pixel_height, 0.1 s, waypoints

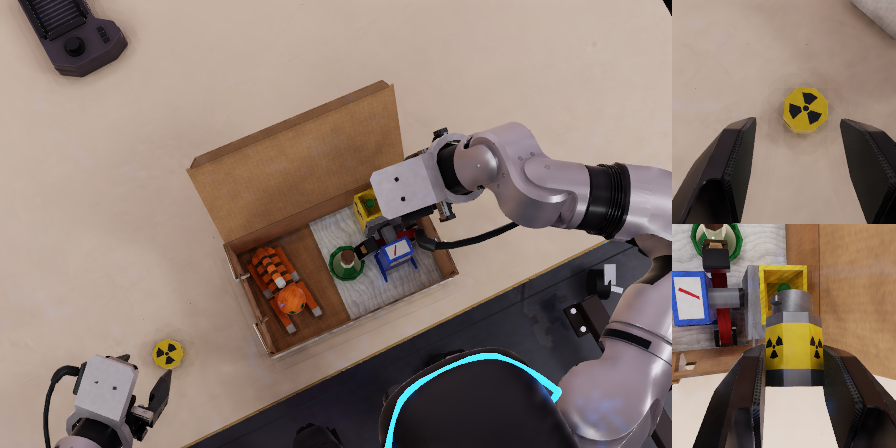R 83 804 222, -42 91 7, -34 -22 91, 30. L -219 858 20, 24 71 66, 95 -1 -33, 49. Camera 918, 0 98 22, 100 0 0

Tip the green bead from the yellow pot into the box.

R409186111502501496470 L145370060501500500501
